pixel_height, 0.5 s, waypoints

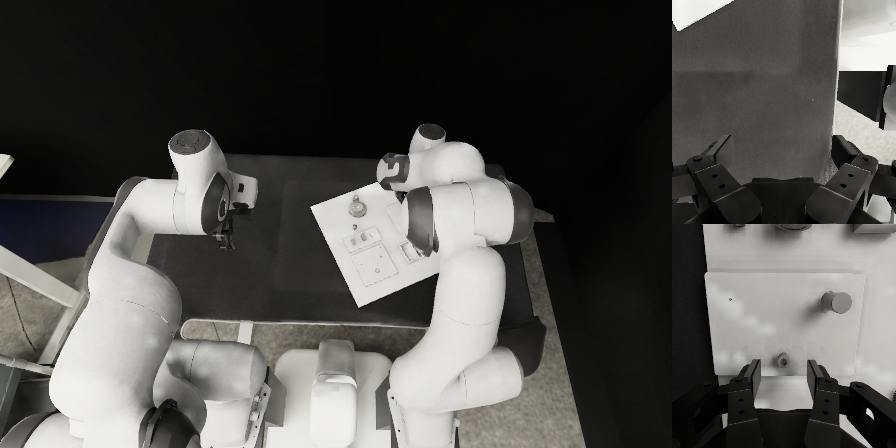R 252 1120 717, 0 100 1, -91 0 -41, 42. L -245 859 458, 0 100 1, -3 1 -100, 85. Camera 1177, 1 88 48, 100 -1 0

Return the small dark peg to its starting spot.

R398203094499500499480
